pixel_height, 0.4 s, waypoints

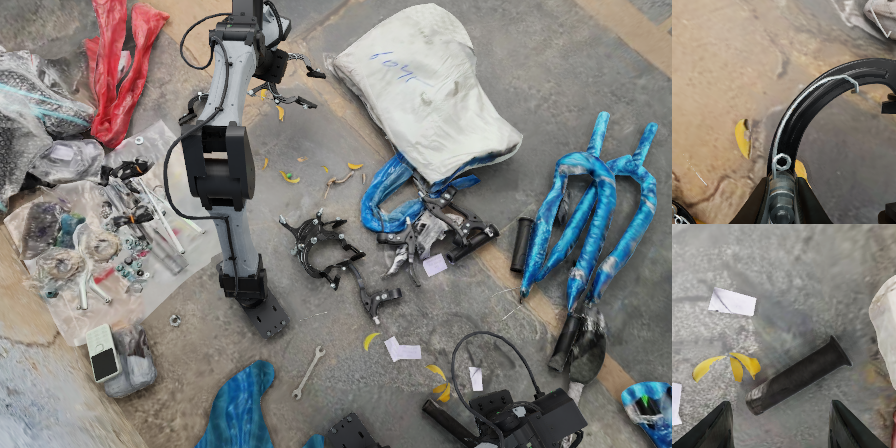R 277 911 -102, 16 99 5, 28 0 -96, 47. L -142 925 616, 14 92 38, 93 0 -36, 13. Camera 1068, 0 96 27, 100 0 0

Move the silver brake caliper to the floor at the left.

R492418157500500500501 L254053129498479500487
